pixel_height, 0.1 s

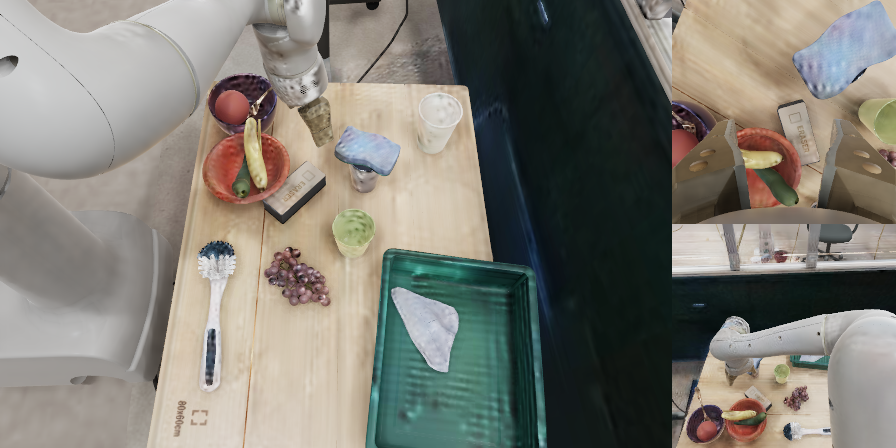R -44 676 548, 10 99 8, 52 2 -86, 87. Camera 853, 0 89 45, 100 0 0

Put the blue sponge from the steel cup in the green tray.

R327120183497538504501
